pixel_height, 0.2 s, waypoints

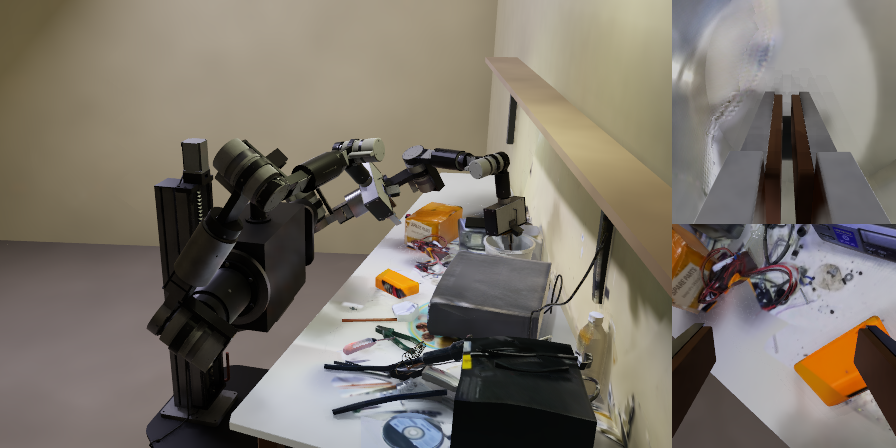R 158 621 1787, 50 70 51, 17 50 -85, 54. L 530 822 1983, 15 99 -6, -78 8 -63, 3. Base. Head 1 43. Camera 866, 0 34 94, 100 0 0

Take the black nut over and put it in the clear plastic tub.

R394213245500500500501 L509256036500500501497 B500500500 E499499
